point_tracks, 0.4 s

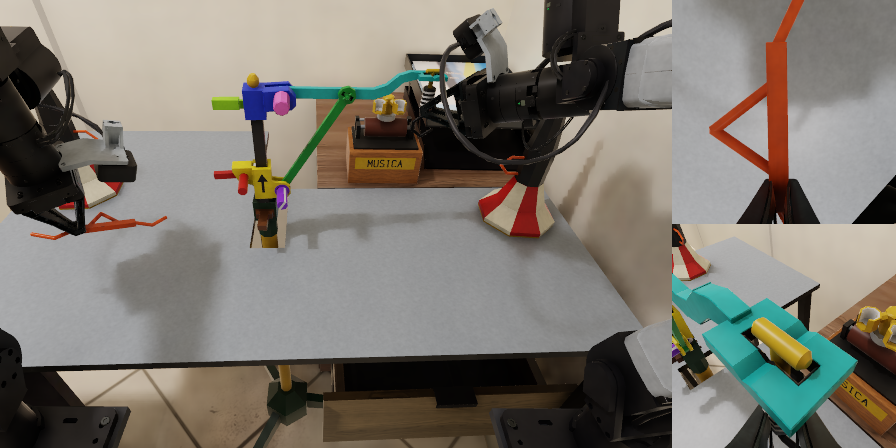R 134 -161 559, -73 -8 67, 62 -48 62, 15. L -339 -1 525, 3 68 73, 53 61 -59, 8. Camera 465, 3 -75 -66
0: (523.4, 96.6, 0.479)
1: (426.6, 111.9, 0.549)
2: (438.5, 104.2, 0.570)
10: (19.6, 147.1, 0.438)
11: (76.9, 229.8, 0.517)
12: (73.8, 216.7, 0.533)

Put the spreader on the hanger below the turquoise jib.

0: (525.9, 91.1, 0.472)
1: (430.5, 105.5, 0.547)
2: (437.6, 101.3, 0.560)
10: (19.5, 147.2, 0.437)
11: (76.4, 227.8, 0.519)
12: (74.1, 218.5, 0.531)
